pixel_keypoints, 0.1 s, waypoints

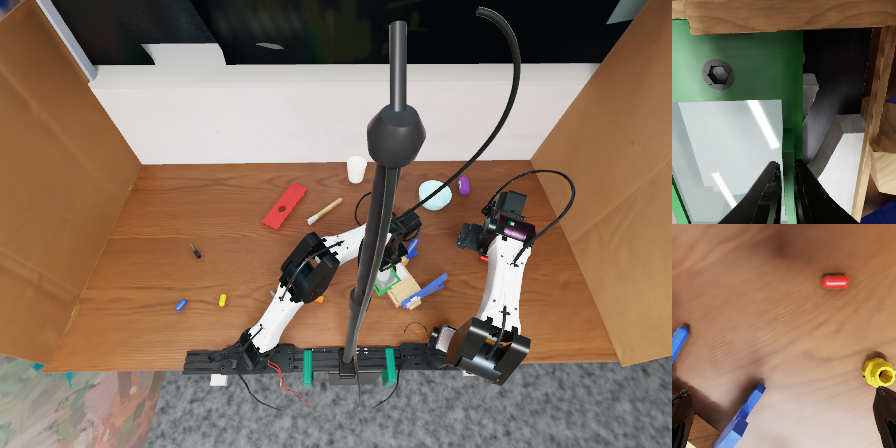R 390 60 890, 16 17 97, 92 34 -21, 84. L 167 125 1030, 17 48 86, 87 -48 10, 6. Camera 995, 1 -55 -84

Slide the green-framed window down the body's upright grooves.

R656523500625524498661542500 L560527505563549503558553504
